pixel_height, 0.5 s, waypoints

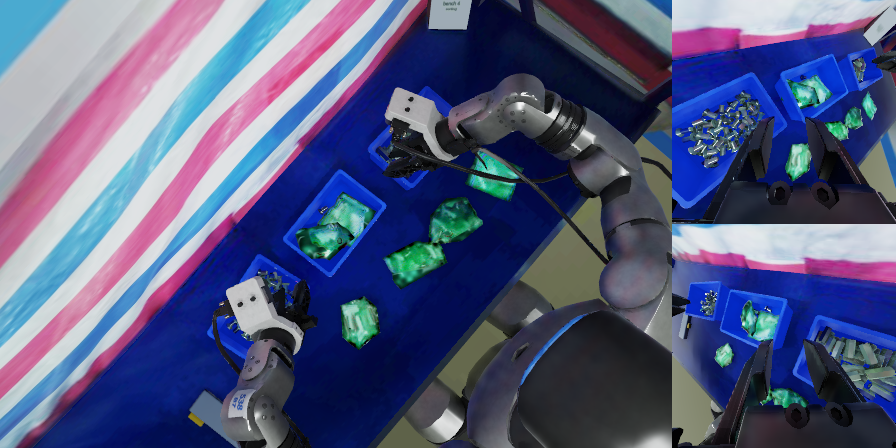R 84 786 207, -64 75 -15, 30 43 85, 33. L -64 784 18, 12 75 65, 84 -43 33, 33. Camera 890, 0 99 14, 100 0 0

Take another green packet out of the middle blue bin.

R341223067473503475496 L292290107500500500498
